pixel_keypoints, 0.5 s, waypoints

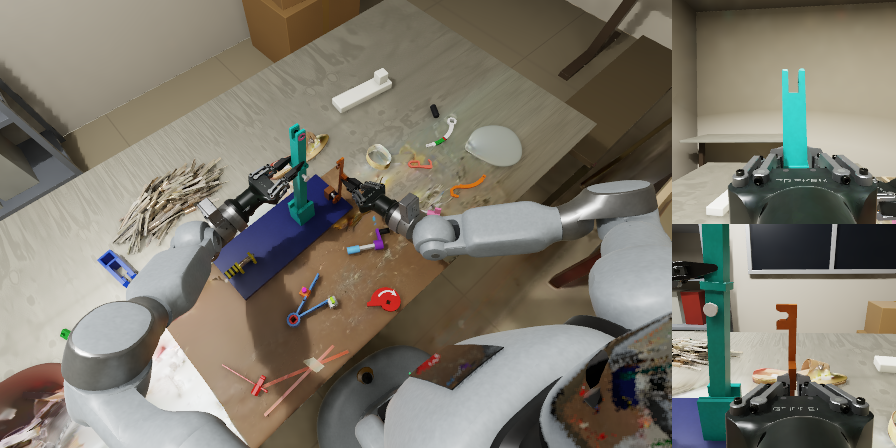R 23 -121 952, -68 -53 50, 72 -63 31, 9. L -93 -150 828, 72 -67 19, 69 65 -32, 28. Camera 960, 0 -44 -90

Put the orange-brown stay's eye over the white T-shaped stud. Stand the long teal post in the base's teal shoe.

R541467500506438501511430499 L418458491464420505452405503
